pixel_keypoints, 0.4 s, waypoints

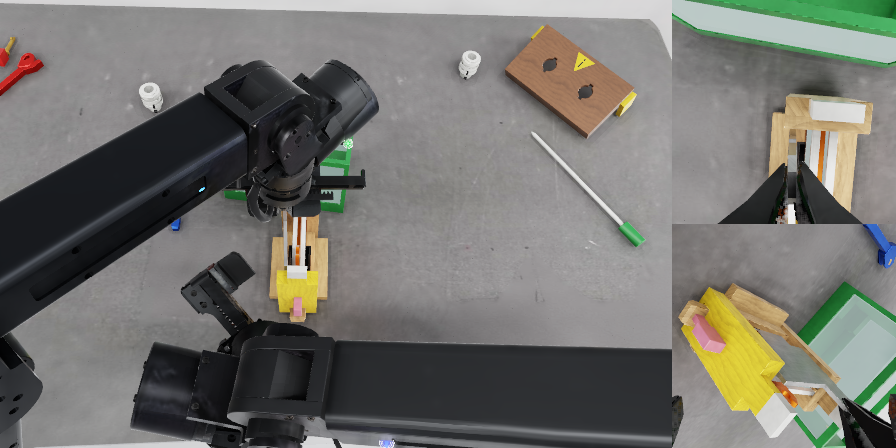R -70 86 564, -12 -26 96, -57 -77 -28, 91. L -60 -24 642, -8 20 98, 100 -2 8, 4. Camera 704, 5 -46 -89

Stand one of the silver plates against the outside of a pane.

R430716500464687501397562500 L453427505464470504447470505
